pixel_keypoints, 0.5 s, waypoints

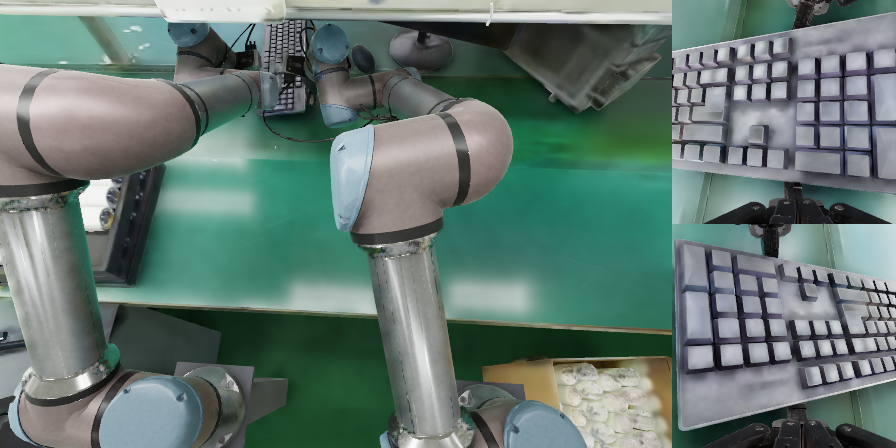R -77 -389 985, -21 -8 97, 11 -99 -5, 0. L -239 -380 989, 21 6 98, 9 99 -8, 0. Camera 768, -3 -40 -91

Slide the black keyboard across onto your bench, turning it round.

R481287485473312486473305486 L401288479422322482422311482
